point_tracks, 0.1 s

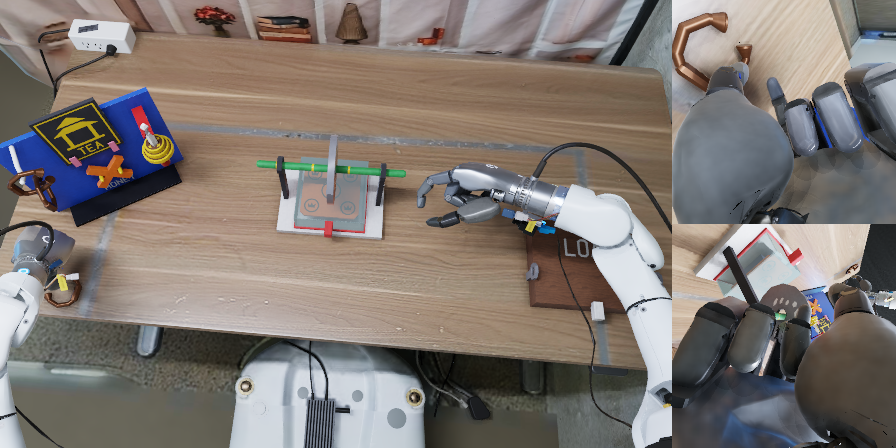R 161 -20 918, -68 54 49, 36 83 -43, 25, tips -60 -146 231, -57 -180 230, -28 -136 138, -7 -141 132, 7 -153 121. L -561 94 1039, -52 41 75, -20 -91 37, 23, tips -64 150 220, -63 183 219, -32 148 126, -15 158 120, 5 161 111. Camera 1036, 0 -39 -92
0: (482.8, 172.3, 0.858)
1: (421.8, 202.1, 0.927)
2: (432.8, 223.2, 0.908)
3: (-0.060, -0.146, 0.231)
4: (-0.057, -0.180, 0.230)
5: (-0.028, -0.136, 0.138)
6: (-0.007, -0.141, 0.132)
7: (0.007, -0.153, 0.121)
10: (63.6, 247.9, 0.949)
11: (55.9, 260.6, 1.047)
12: (55.9, 281.0, 1.031)
13: (-0.064, 0.150, 0.220)
14: (-0.063, 0.183, 0.219)
15: (-0.032, 0.148, 0.126)
16: (-0.015, 0.158, 0.120)
17: (0.005, 0.161, 0.111)

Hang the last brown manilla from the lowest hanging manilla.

0: (482.8, 172.3, 0.858)
1: (421.4, 201.5, 0.928)
2: (433.2, 223.9, 0.907)
3: (-0.060, -0.147, 0.231)
4: (-0.057, -0.179, 0.230)
10: (69.7, 252.7, 0.970)
11: (61.7, 264.4, 1.068)
12: (61.7, 285.8, 1.051)
13: (-0.063, 0.151, 0.219)
14: (-0.063, 0.182, 0.219)
